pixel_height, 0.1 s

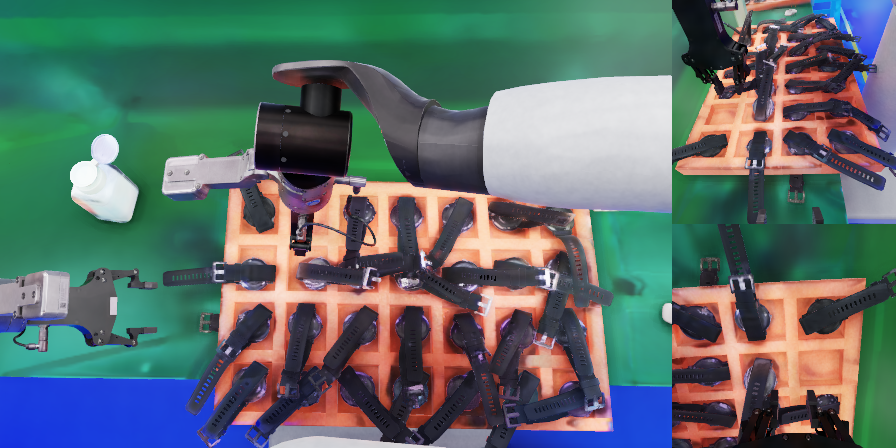R -89 741 230, -13 99 0, 8 1 100, 28. L -286 745 131, 71 70 10, 4 10 -99, 47. Camera 866, -6 95 30, 100 6 0

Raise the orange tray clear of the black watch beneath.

R301226122501496498499 L143313117500503501499
